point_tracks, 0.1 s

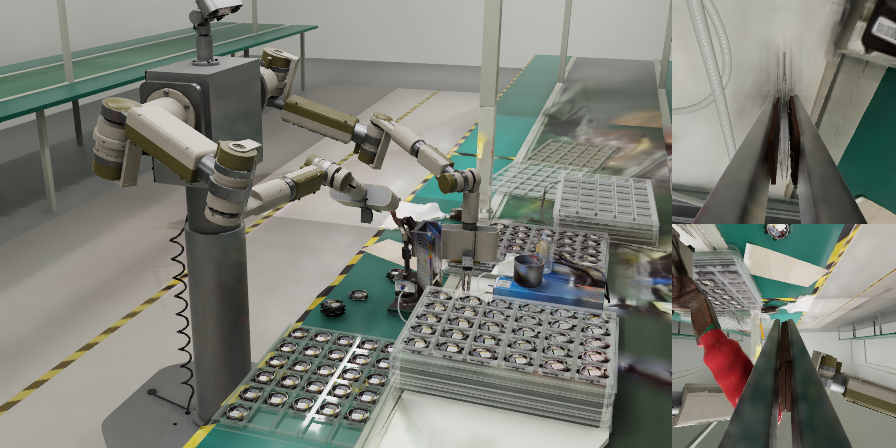R 109 -44 1971, 32 17 93, -93 -13 34, 0. L 344 167 2062, 0 94 34, -99 -5 15, 6. Camera 896, 0 -94 -34
0: (365.6, 197.1, 1.859)
1: (382.8, 207.0, 1.968)
2: (375.3, 206.1, 1.975)
10: (468.4, 244.7, 2.022)
11: (461.0, 286.6, 2.064)
12: (470.9, 287.2, 2.060)

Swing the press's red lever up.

0: (374.5, 186.9, 1.841)
1: (391.6, 197.4, 1.950)
2: (383.9, 196.5, 1.956)
10: (468.4, 244.7, 2.022)
11: (462.1, 286.6, 2.064)
12: (469.8, 287.1, 2.061)
